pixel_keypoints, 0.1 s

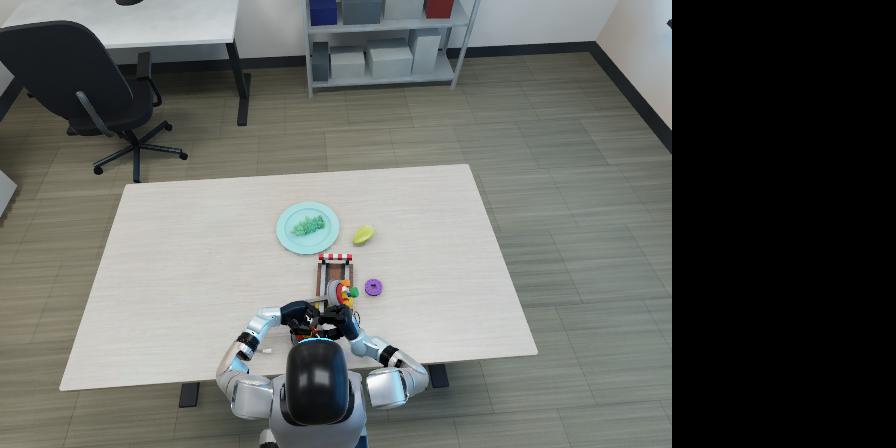R -62 298 1053, -90 34 -28, -16 -85 -51, 32, tips -55 62 113, -52 101 120, -62 49 36. L -68 302 1062, 59 43 -69, 81 -39 44, 10, tips 0 73 121, 0 91 127, 42 42 54. Camera 1215, -1 -56 -83

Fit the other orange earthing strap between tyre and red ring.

R515631501481667505477643498t499497500i499503500 L456621500480654498473660502i500500500
